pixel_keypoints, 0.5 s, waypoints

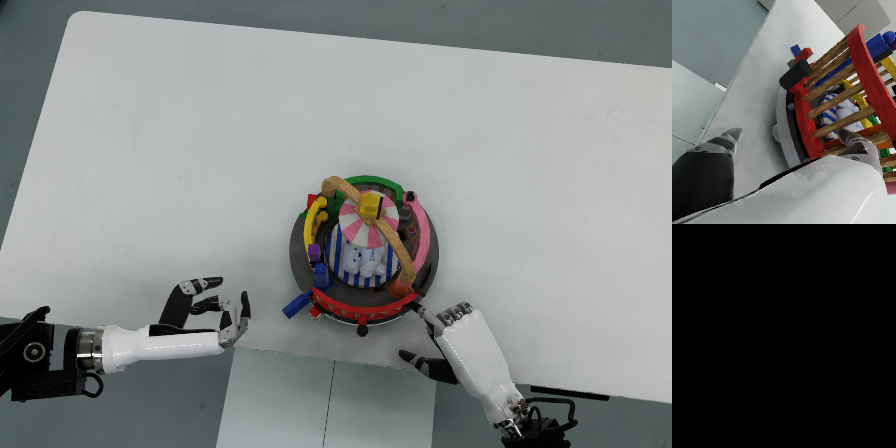R 100 156 738, -86 -14 50, -6 -92 -38, 80, tips -26 116 207, -28 206 207, -39 127 163, -60 130 156, -82 134 150. L -144 88 686, 40 -61 69, 86 51 -5, 30, tips 28 114 189, 30 180 200, 37 127 148, 58 132 142, 80 136 135. Camera 773, -1 -29 -96

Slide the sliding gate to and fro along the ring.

R712717435619726443620632437t500500500i500499500m500500500l500500500 L341700500413612500378581500t500500500i500499500m500500500
